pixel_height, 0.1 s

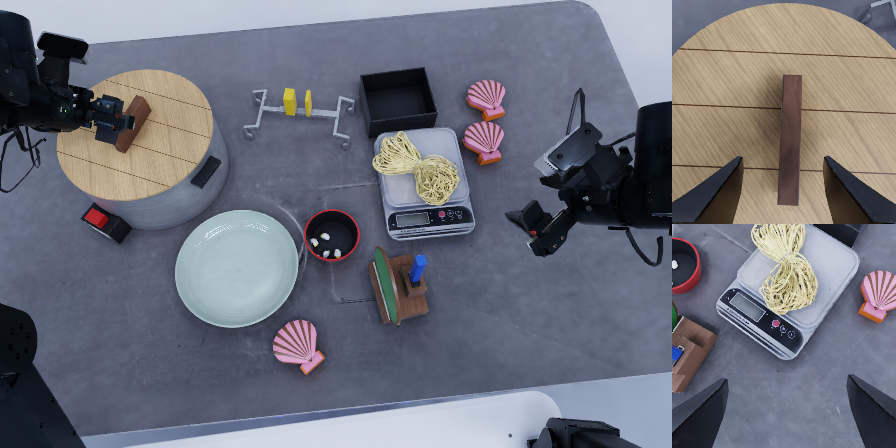R 241 557 275, -38 82 42, 74 1 67, 70. L -349 582 428, 15 86 48, 96 0 -30, 45. Camera 763, -2 92 40, 100 2 0

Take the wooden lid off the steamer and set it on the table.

R534201210501500500502 L110121176498501500499
